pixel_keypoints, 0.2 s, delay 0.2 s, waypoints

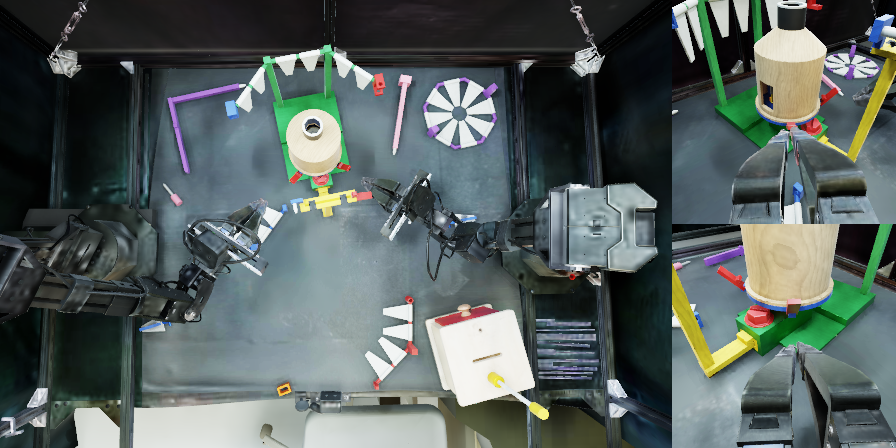R 64 -86 802, -83 -52 21, 55 -83 7, 0. L -138 -35 717, 55 -79 25, 83 55 -9, 0. Camera 857, 2 -9 -100

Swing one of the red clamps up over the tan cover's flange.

R580482499528445500533433500 L397544548438472546430464545
